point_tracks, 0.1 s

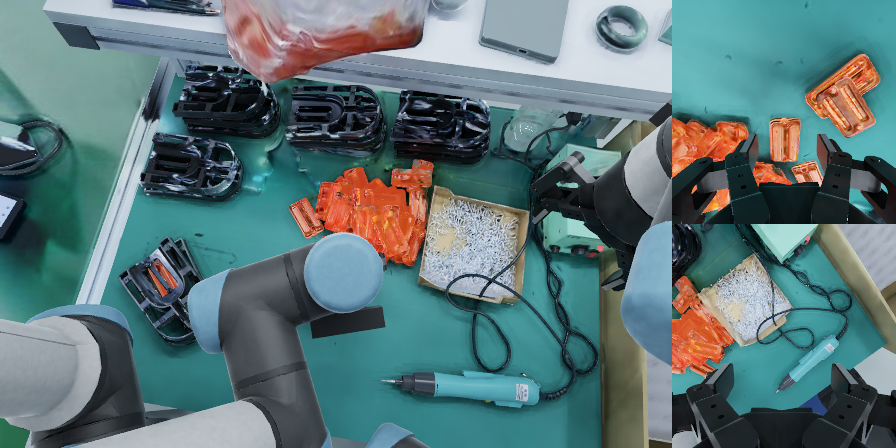R 247 24 499, -1 36 93, 65 71 -27, 85. L -1 68 748, -4 7 100, -99 15 -5, 53. Camera 787, 0 -33 -94
0: (646.6, 200.8, 0.387)
1: (537.2, 211.6, 0.513)
2: (617.0, 285.4, 0.485)
10: (338.4, 269.2, 0.628)
11: (311.7, 271.3, 0.746)
12: (358.4, 264.2, 0.750)

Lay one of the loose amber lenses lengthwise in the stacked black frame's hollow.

0: (646.6, 200.8, 0.387)
1: (537.2, 211.7, 0.513)
2: (617.0, 285.5, 0.485)
10: (337.5, 269.3, 0.630)
11: (311.0, 271.5, 0.748)
12: (357.1, 264.5, 0.752)
